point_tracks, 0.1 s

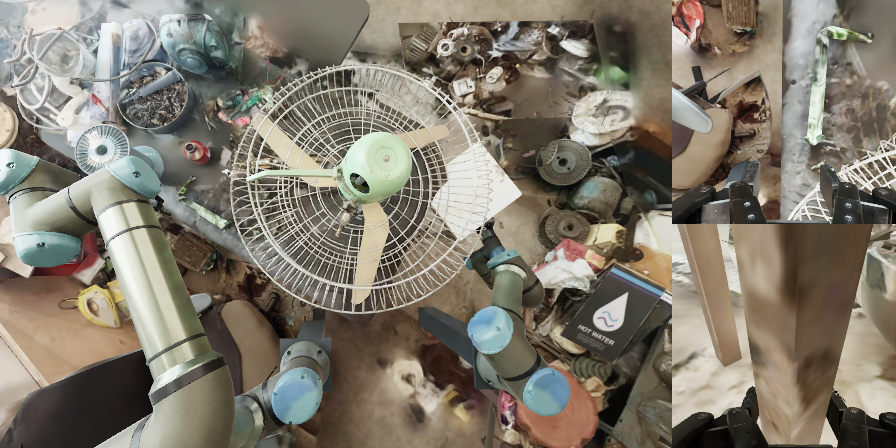R 735 -85 1645, -10 -78 62, 99 -11 2, 57. L -445 -4 778, 26 25 93, 50 -86 9, 52. Camera 1006, 1 -10 -99
0: (482.1, 225.6, 1.570)
1: (466.2, 208.9, 1.644)
2: (480.4, 207.4, 1.645)
10: (116.3, 208.3, 0.666)
11: (167.9, 210.1, 0.781)
12: (152.5, 234.5, 0.775)

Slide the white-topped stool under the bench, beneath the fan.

0: (482.4, 225.2, 1.564)
1: (470.3, 208.0, 1.639)
2: (477.1, 207.3, 1.639)
10: (116.3, 208.3, 0.666)
11: (168.0, 210.0, 0.781)
12: (152.5, 234.6, 0.775)
